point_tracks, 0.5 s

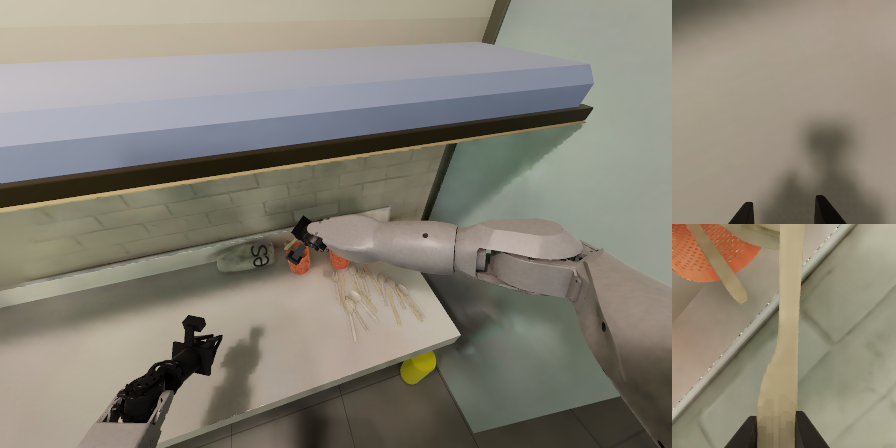R -107 30 817, -32 1 95, -77 -59 -25, 16. L -337 320 661, 14 -7 99, 98 13 -13, 24. Base. Camera 849, 0 -72 -70
0: (312.8, 233.9, 0.703)
1: (309.1, 235.8, 0.821)
2: (300.8, 229.8, 0.812)
10: (181.0, 367.6, 0.542)
11: (222.2, 340.4, 0.658)
12: (207.6, 337.3, 0.664)
base: (0.000, 0.000, 0.000)

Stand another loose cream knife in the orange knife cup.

0: (309.9, 223.6, 0.720)
1: (309.9, 228.9, 0.839)
2: (302.1, 225.7, 0.834)
10: (181.0, 367.6, 0.542)
11: (222.4, 340.5, 0.658)
12: (207.5, 337.3, 0.664)
